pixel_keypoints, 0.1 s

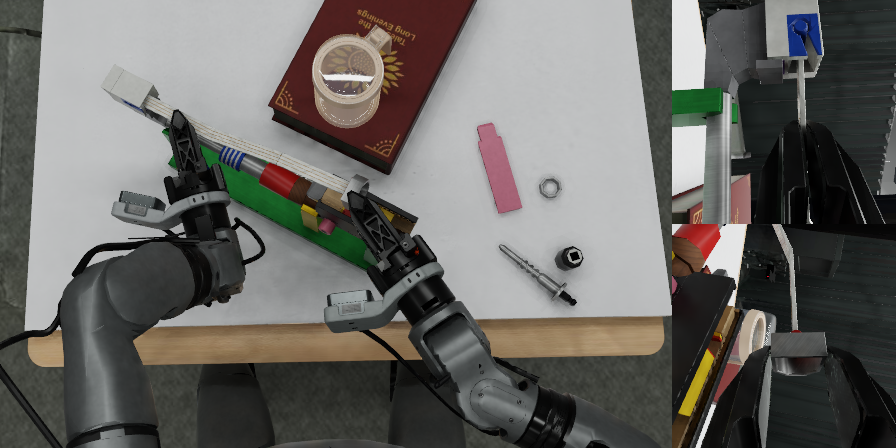R 22 -17 751, -54 -77 33, -16 -29 -94, 28. L -172 -113 832, -28 -95 15, 4 -17 -98, 2. Camera 952, 0 -18 -98

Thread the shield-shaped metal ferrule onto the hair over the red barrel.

R592619502523478485521469521 L370501500341343503344350497
